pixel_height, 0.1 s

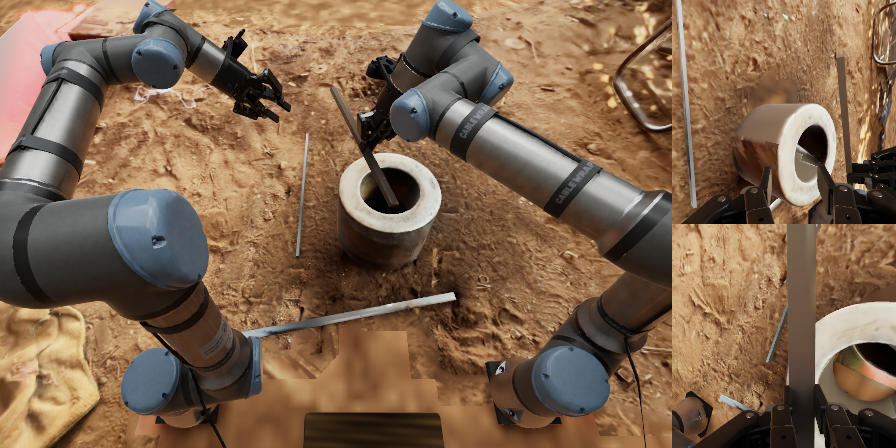R 66 600 586, -41 91 -8, 85 41 34, 22. L -141 568 669, 70 71 0, 71 -70 0, 44. Camera 941, -1 85 52, 100 1 0

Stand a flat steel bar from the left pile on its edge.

R348122388492522523478 L303098410500500500499
